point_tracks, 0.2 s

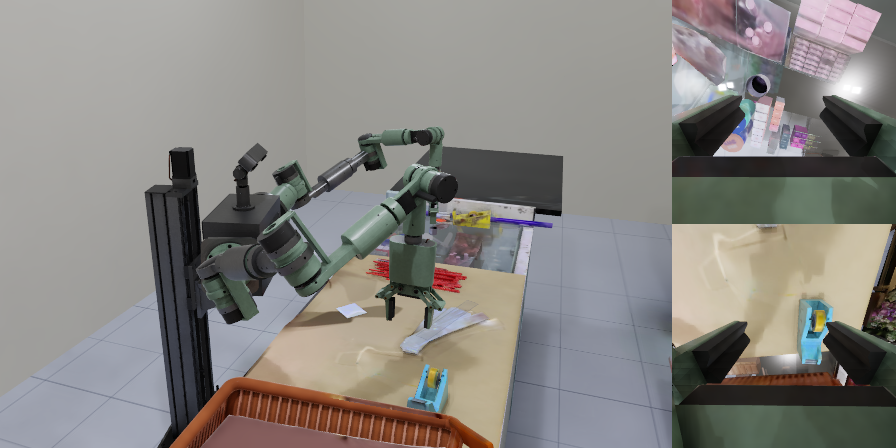R 161 218 1307, 0 94 34, 91 14 -38, 74. L 369 -17 2270, 0 94 34, -8 34 -94, 74. Base. Head 0 41. Camera 835, 0 -94 -34
0: (411.4, 273.1, 1.266)
1: (388.8, 318.2, 1.325)
2: (429.5, 327.0, 1.289)
10: (433.7, 189.5, 2.229)
11: (432.9, 223.7, 2.226)
12: (431.2, 215.6, 2.314)
base: (0.000, 0.000, 0.000)
head: (0.000, 0.721)

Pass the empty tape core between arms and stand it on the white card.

0: (411.4, 273.2, 1.266)
1: (388.6, 318.3, 1.325)
2: (429.8, 327.1, 1.289)
10: (436.0, 187.2, 2.257)
11: (435.9, 221.0, 2.253)
12: (432.8, 213.0, 2.343)
head: (0.000, 0.719)
